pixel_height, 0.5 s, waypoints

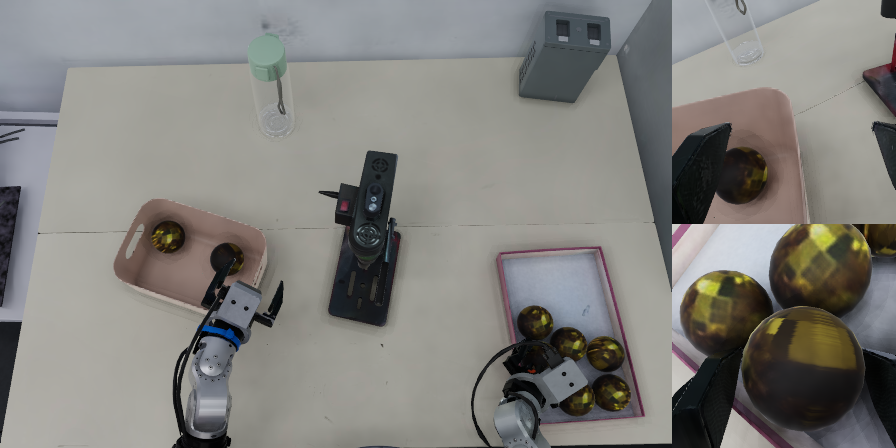R 352 1050 195, 47 60 65, 57 35 -74, 68. L -123 947 306, 31 30 90, 90 22 -38, 81. Camera 1079, 1 92 39, 100 -1 0

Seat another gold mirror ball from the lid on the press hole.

R541357030500500500479 L256276132500500500501
